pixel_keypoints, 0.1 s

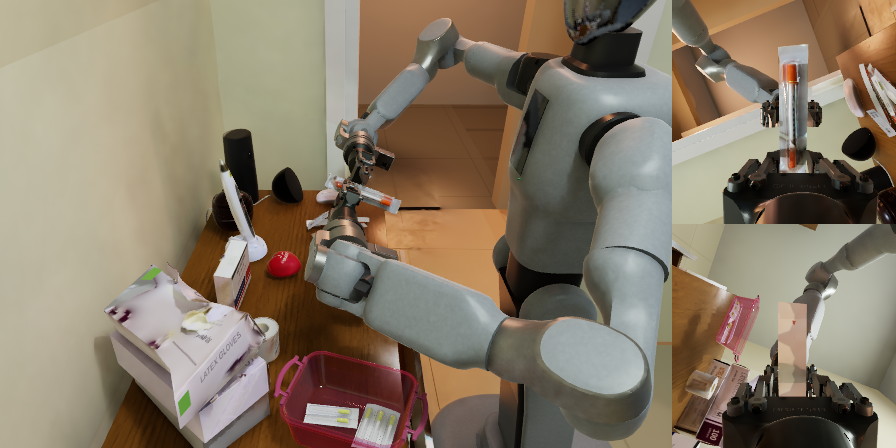R 50 -66 1031, -2 51 -86, 36 -80 -48, 45. L 17 -72 1015, 2 -50 87, -37 80 47, 30. Camera 665, 0 -86 -51

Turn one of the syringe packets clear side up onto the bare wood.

R523413508517469509531427507 L508490500507453493510441507
